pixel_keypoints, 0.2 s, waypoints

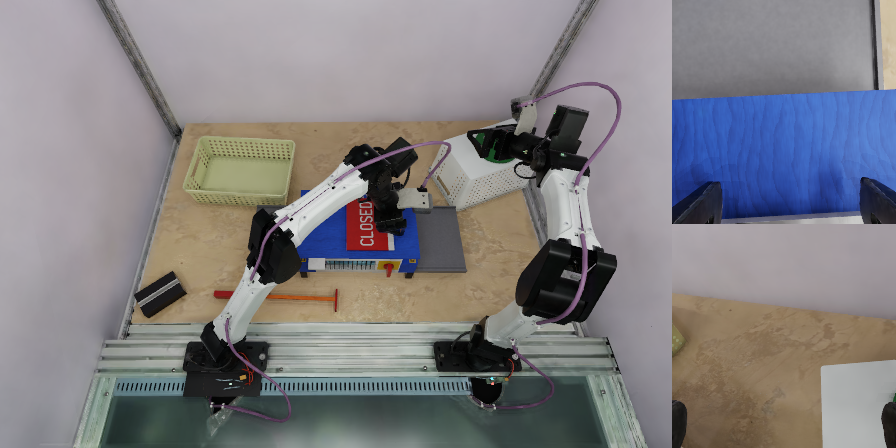R 357 -218 876, -49 -48 73, 87 -22 44, 88. L 155 -8 912, 42 49 76, -4 85 -52, 62. Camera 949, -1 -50 -87

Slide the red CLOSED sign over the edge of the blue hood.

R693388500 L546458508563513514561474506
